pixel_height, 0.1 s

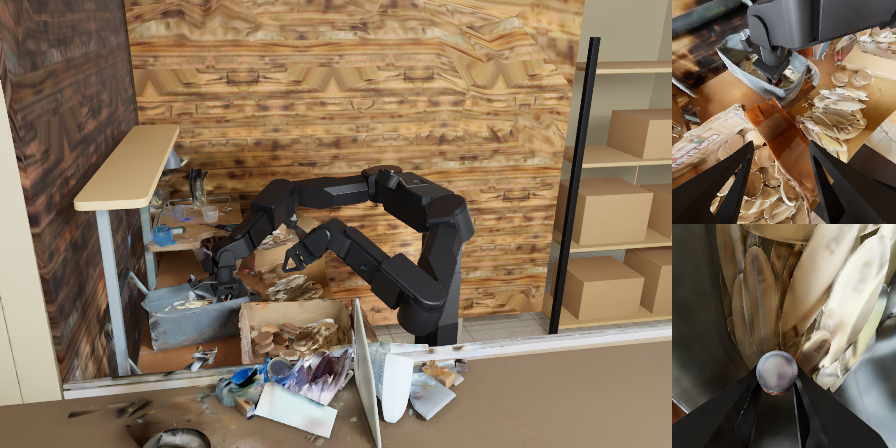R -337 841 1590, -5 100 -3, -44 1 90, 30. L -121 668 1502, -62 71 34, 48 1 87, 63. Base. Camera 864, 0 34 94, 100 0 0

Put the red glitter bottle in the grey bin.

R224305023500500500470 L292265196500500500501 B500500500
